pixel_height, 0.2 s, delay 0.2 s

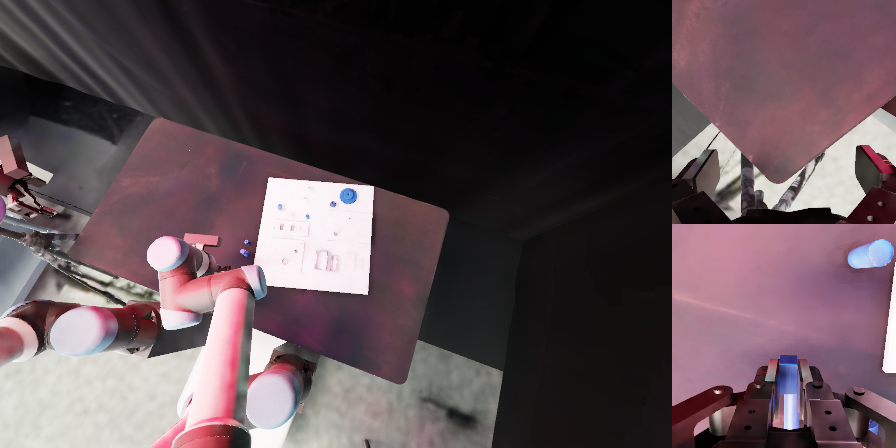R -361 905 130, 0 100 0, 100 0 -9, 11. L -723 679 281, 0 100 0, 51 0 -86, 85. Camera 976, 0 95 30, 100 0 0

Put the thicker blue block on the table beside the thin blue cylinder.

R222275035500500500489 L046198298
